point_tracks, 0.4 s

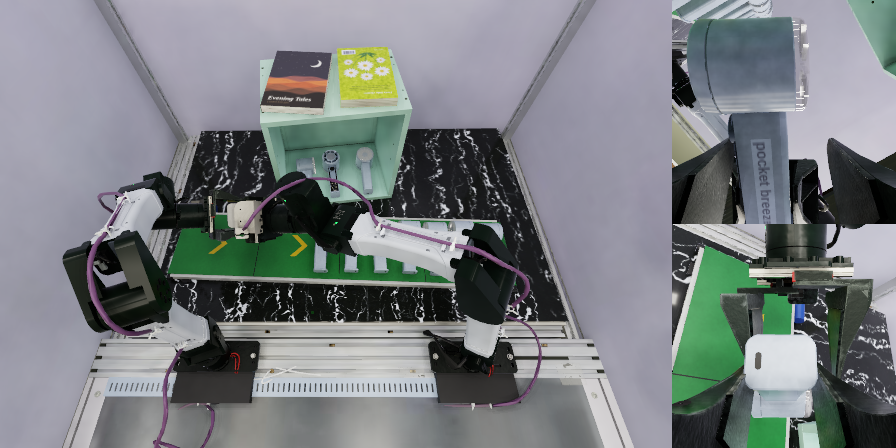R -199 -9 707, -94 1 34, -3 -100 -3, 37. L -210 -21 754, 86 -5 50, -2 -100 -6, 63. Camera 853, -1 -51 -86
0: (294.7, 218.8, 0.666)
1: (246.3, 232.9, 0.707)
2: (245.4, 206.9, 0.706)
10: (190.9, 217.0, 0.693)
11: (245.9, 197.3, 0.751)
12: (247.2, 232.8, 0.756)

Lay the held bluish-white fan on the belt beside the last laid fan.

0: (293.9, 216.5, 0.657)
1: (243.8, 221.3, 0.695)
2: (243.6, 212.1, 0.694)
10: (181.9, 220.0, 0.688)
11: (238.9, 201.7, 0.745)
12: (238.8, 237.7, 0.750)
